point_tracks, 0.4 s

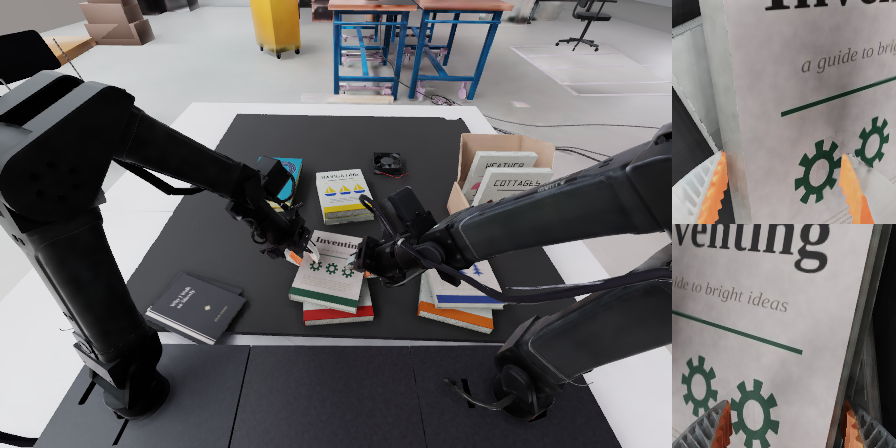R 49 96 598, -50 32 81, 84 41 35, 42. L -64 76 621, 57 62 54, 79 -23 -57, 44. Camera 539, 0 -72 -70
0: (397.7, 256.6, 0.501)
1: (346.9, 264.3, 0.587)
2: (371.2, 274.9, 0.609)
10: (267.9, 224.8, 0.556)
11: (317.7, 256.4, 0.603)
12: (296.3, 261.2, 0.639)

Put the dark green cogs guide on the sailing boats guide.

0: (393.6, 241.6, 0.490)
1: (339.4, 247.1, 0.572)
2: (362.9, 258.5, 0.599)
10: (272.7, 210.0, 0.543)
11: (326.2, 240.3, 0.585)
12: (306.2, 245.7, 0.626)
